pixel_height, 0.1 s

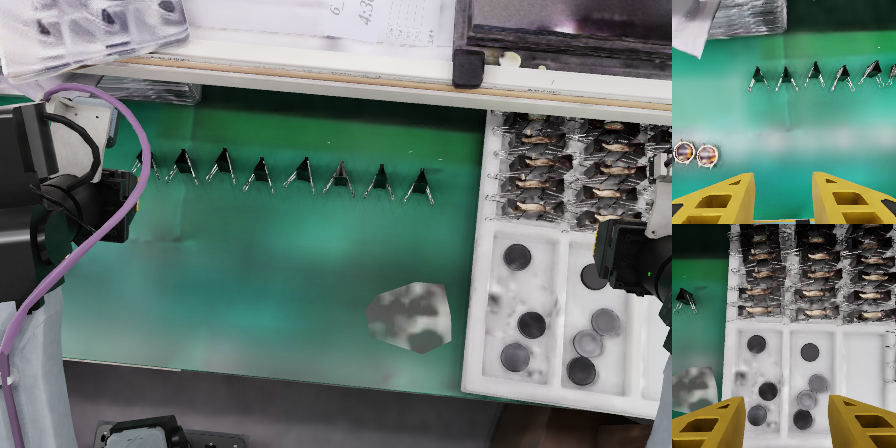R 307 732 188, 6 86 50, 100 -1 -10, 38. L -241 736 246, 6 87 50, 99 0 -12, 25. Camera 1046, 0 96 27, 100 0 0

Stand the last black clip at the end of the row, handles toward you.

R637239314500500500501 L104191309499498502501
